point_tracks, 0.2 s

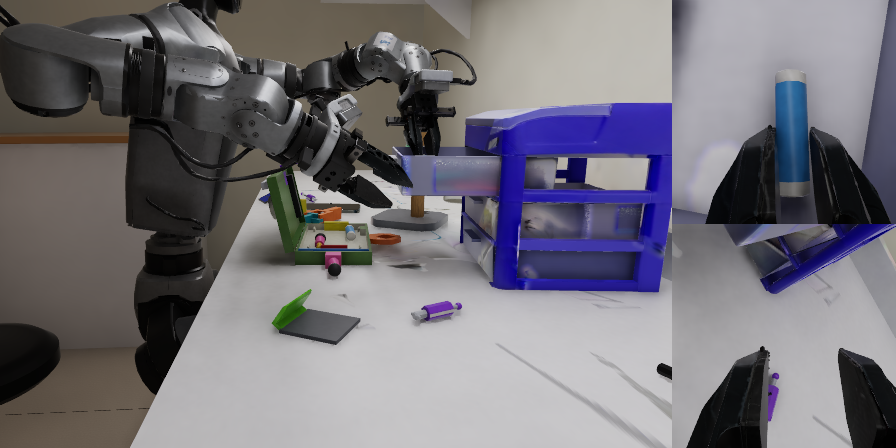R 64 -36 551, 83 44 34, 55 -52 -65, 31. L 136 -102 742, 7 91 -41, -99 1 -16, 14. Camera 208, 0 -98 -21
0: (301.2, 138.0, 0.510)
1: (379.8, 204.3, 0.568)
2: (408.5, 178.2, 0.534)
10: (415.8, 91.7, 0.791)
11: (416.0, 155.9, 0.739)
12: (437.7, 156.2, 0.745)

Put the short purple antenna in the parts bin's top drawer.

0: (313.0, 148.1, 0.494)
1: (385.3, 223.0, 0.553)
2: (417.8, 204.5, 0.514)
10: (415.9, 97.2, 0.791)
11: (421.8, 162.6, 0.742)
12: (434.6, 162.5, 0.746)
